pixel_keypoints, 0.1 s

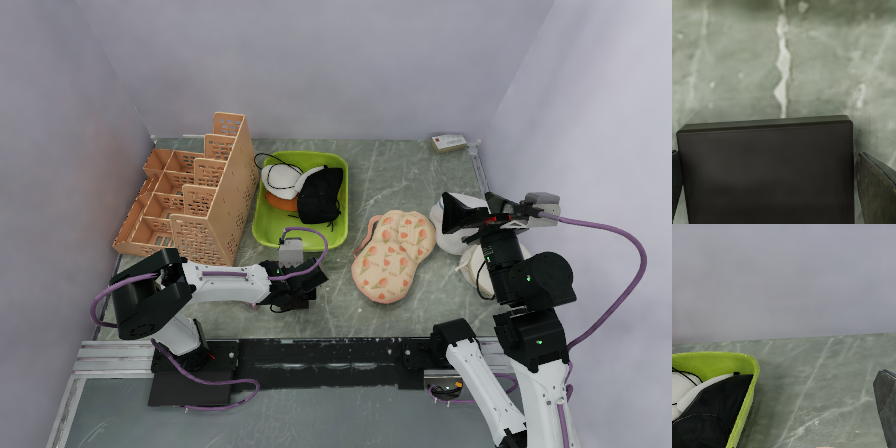R 244 -49 658, -15 -93 33, 95 -4 30, 90. L -115 173 983, -1 -8 100, 100 -2 1, 76. Camera 957, 4 -52 -85

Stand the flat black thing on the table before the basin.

R651555500606461499658459501 L452614501477596502437597500
